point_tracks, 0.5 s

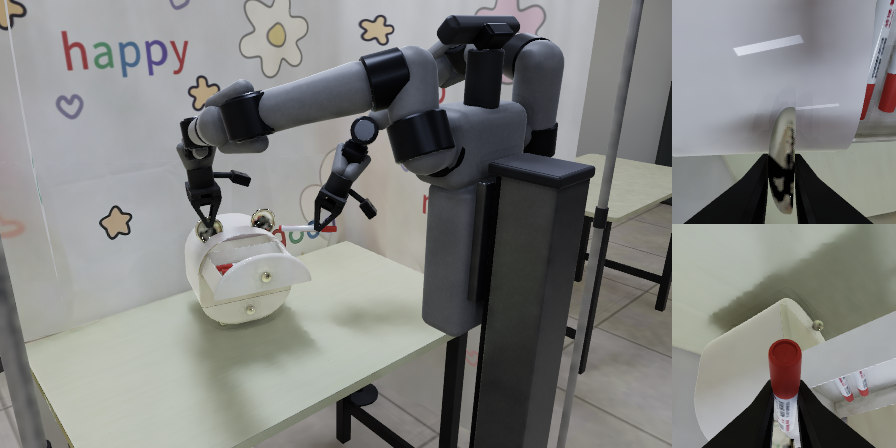R -40 4 1323, -42 87 26, -11 24 -96, 14. L -296 -5 1289, 7 92 38, 38 33 -86, 16. Camera 694, 0 -94 -34
0: (340.5, 181.1, 1.291)
1: (320.2, 224.0, 1.339)
2: (318.1, 227.5, 1.306)
10: (200.0, 172.5, 1.243)
11: (210.0, 224.4, 1.273)
12: (207.1, 219.3, 1.304)

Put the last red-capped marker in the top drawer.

0: (317.2, 184.0, 1.240)
1: (295.7, 230.9, 1.269)
2: (295.9, 233.0, 1.250)
10: (200.6, 172.8, 1.243)
11: (210.5, 223.9, 1.278)
12: (208.6, 220.6, 1.299)
